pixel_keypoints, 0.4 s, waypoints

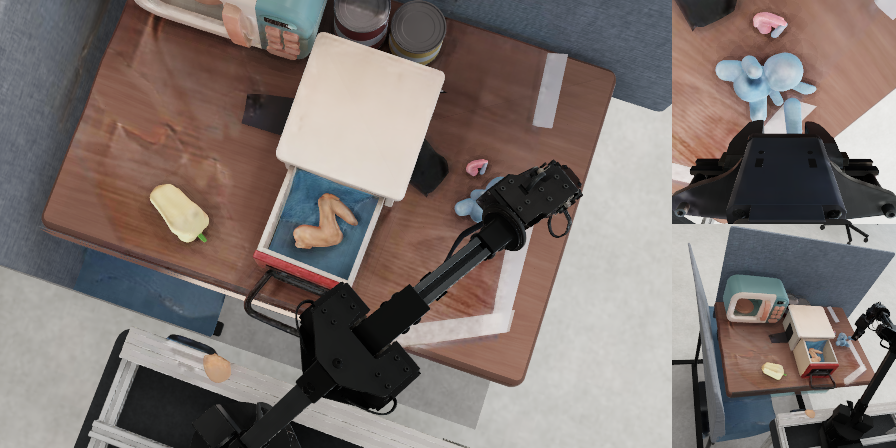R 208 -9 1112, 1 13 99, 90 -44 5, 32. Camera 1161, 0 -15 -99

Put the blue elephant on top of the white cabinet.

R714458513674502511710471512
